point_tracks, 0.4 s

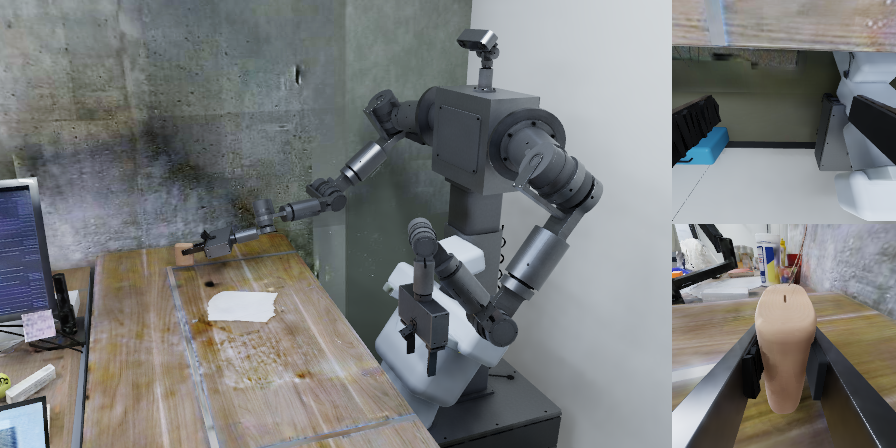R -534 95 2112, -97 25 0, -9 -34 94, 22. L 205 327 1429, 2 94 34, -35 -32 88, 96. Camera 893, 0 -94 -34
0: (219.0, 242.3, 2.112)
1: (185.5, 252.9, 2.092)
2: (187.3, 248.3, 2.131)
10: (422.3, 315.5, 1.387)
11: (409.7, 347.5, 1.480)
12: (432.8, 372.3, 1.378)

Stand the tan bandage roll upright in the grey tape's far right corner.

0: (219.2, 247.2, 2.119)
1: (186.2, 258.3, 2.101)
2: (187.7, 254.1, 2.137)
